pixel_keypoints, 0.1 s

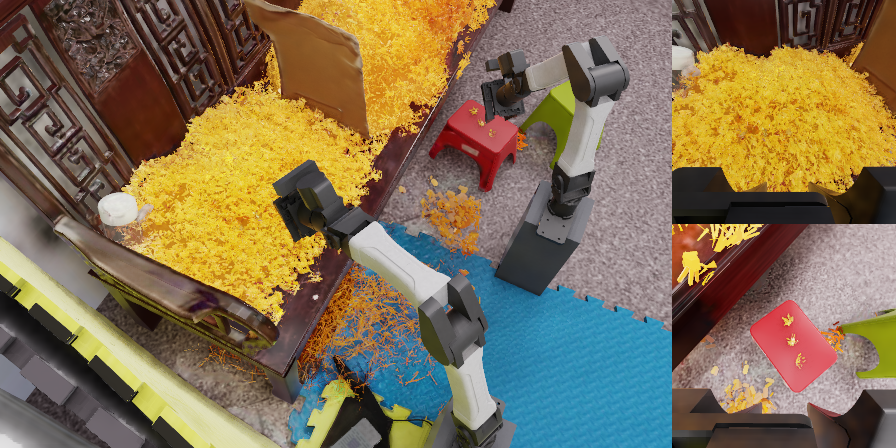R 460 -299 1664, -10 3 99, 98 -17 10, 55. L -81 -10 1258, -52 -23 83, 76 -57 32, 50. Camera 1592, 0 -50 -86

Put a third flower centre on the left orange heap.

R676330500649347500671341500 L495514488476480487453505488
